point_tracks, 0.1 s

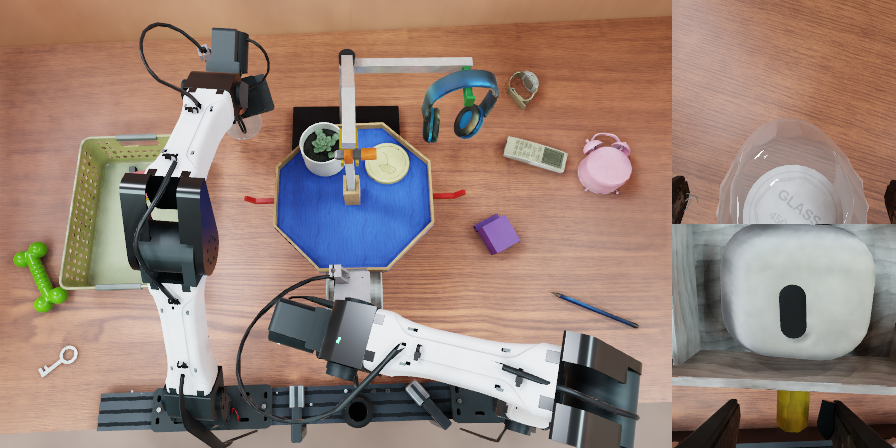R 27 172 776, 6 14 99, 100 -3 -5, 44. L -198 -234 943, -15 -17 97, 95 -30 9, 93. Camera 895, -1 -32 -95
0: (350.6, 337.3, 0.657)
1: (332.7, 331.1, 0.777)
2: (372.4, 330.3, 0.774)
10: (231.1, 99.5, 0.826)
11: (262.8, 96.3, 0.948)
12: (207.1, 112.5, 0.938)

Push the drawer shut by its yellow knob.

0: (351.9, 334.8, 0.662)
1: (334.6, 328.5, 0.783)
2: (373.9, 328.3, 0.779)
10: (231.6, 100.3, 0.834)
11: (263.9, 97.2, 0.955)
12: (208.4, 113.1, 0.946)
